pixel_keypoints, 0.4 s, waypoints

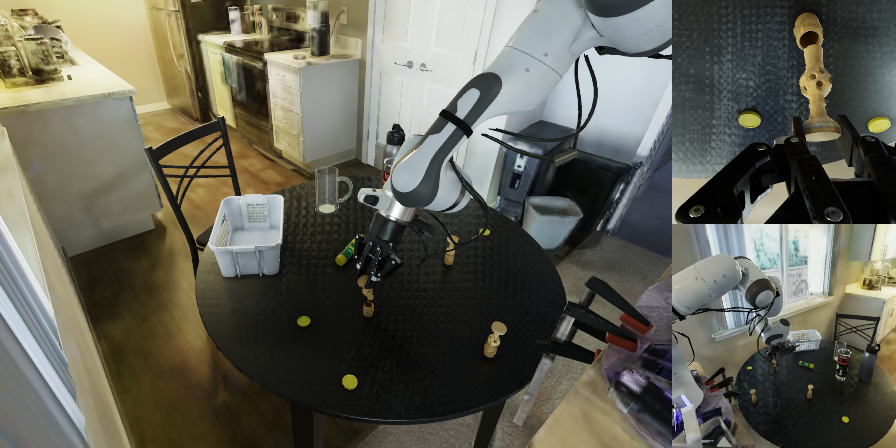R 67 130 890, -35 89 27, 61 44 -66, 30. Camera 722, 1 -84 -55

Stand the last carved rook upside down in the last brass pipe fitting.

R547523511525587499530594521
